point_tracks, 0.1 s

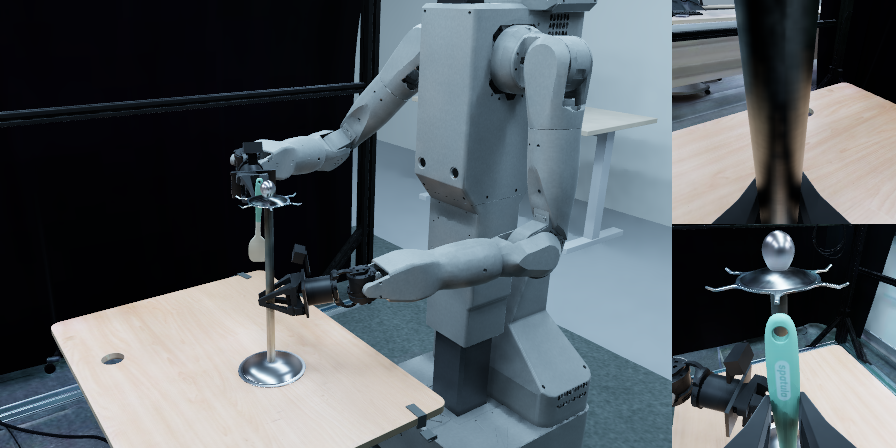R -171 -54 1394, 23 46 -85, -97 8 -22, 17. L -151 158 1335, -99 15 0, -5 -34 94, 18. Base. Camera 775, 0 -94 -34
0: (251.8, 177.5, 1.496)
1: (266.5, 198.8, 1.398)
2: (249.9, 200.1, 1.390)
10: (320.8, 290.5, 1.336)
11: (264.8, 294.9, 1.353)
12: (263.9, 303.0, 1.318)
base: (0.000, 0.000, 0.000)

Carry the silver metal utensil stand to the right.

0: (251.9, 177.5, 1.493)
1: (262.8, 199.6, 1.393)
2: (253.7, 200.2, 1.389)
10: (320.8, 290.5, 1.336)
11: (264.6, 296.8, 1.345)
12: (264.1, 301.1, 1.326)
